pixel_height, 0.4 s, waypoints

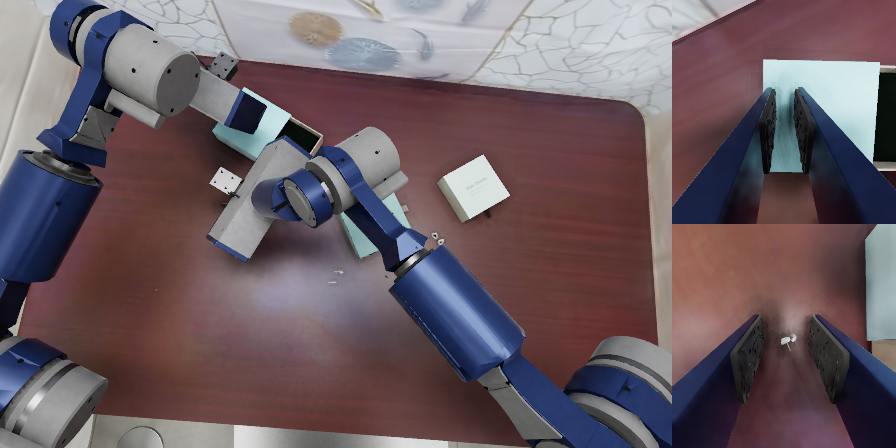R -132 583 150, -40 89 23, 50 0 87, 34. L -133 556 294, 17 94 30, 87 0 -50, 13. Camera 607, 4 98 18, 100 -4 0

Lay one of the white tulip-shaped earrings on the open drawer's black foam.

R238199017500500500499 L238107049498499501499
